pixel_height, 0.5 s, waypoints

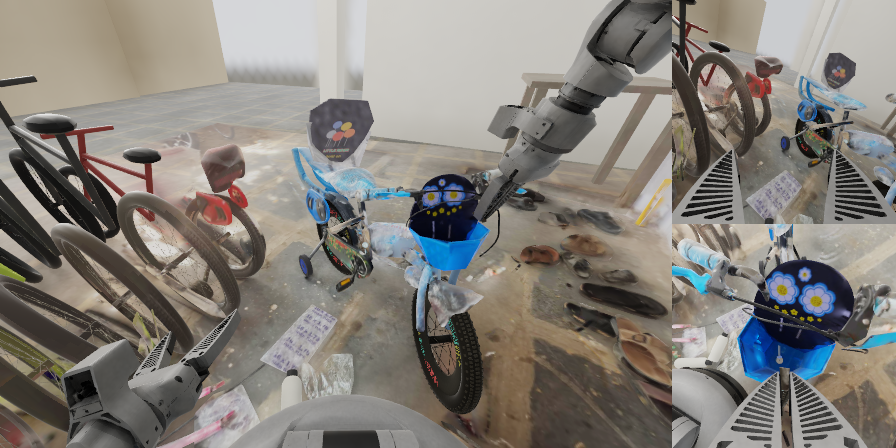R 320 308 502, -17 96 23, 89 5 46, 10. L -240 429 304, -2 33 95, 94 -32 12, 119. Base. Camera 997, 0 56 83, 100 0 0

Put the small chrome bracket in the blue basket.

R460219656499504503496 B500500500
